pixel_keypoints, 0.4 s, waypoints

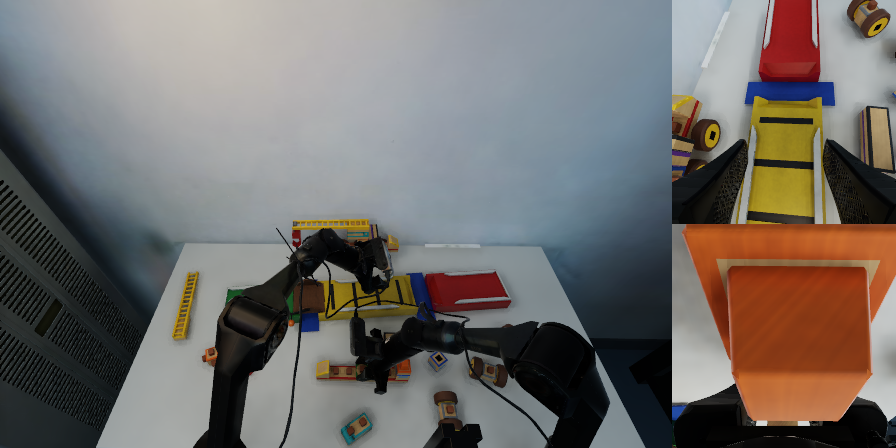R 62 355 829, -49 60 63, -1 72 -70, 30. L 117 131 890, 68 38 62, 13 77 -62, 59. Camera 872, -1 -70 -72

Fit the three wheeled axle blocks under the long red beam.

R568681452536701445536715470 L516556495549596495542562492
